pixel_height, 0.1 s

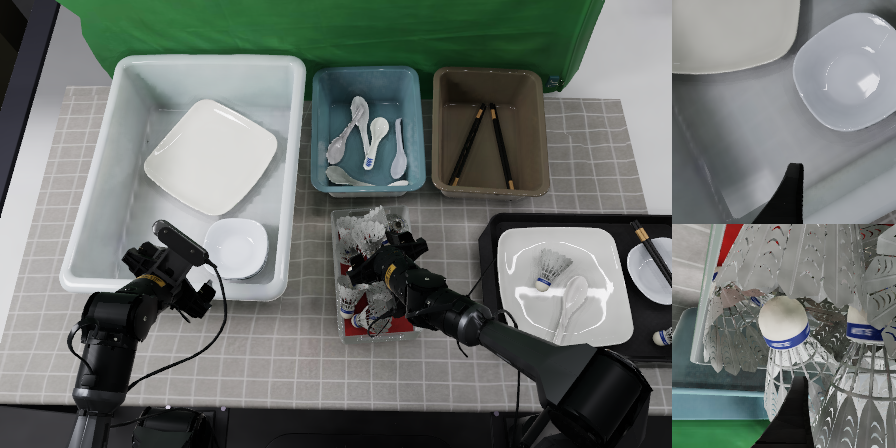R 28 899 329, -32 70 64, -90 -2 -43, 66. L -277 798 257, 5 84 53, 78 30 -54, 78. Camera 1016, -4 92 39, 100 4 0

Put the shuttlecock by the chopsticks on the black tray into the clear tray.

R382250136498504502501 L185270218500500500501
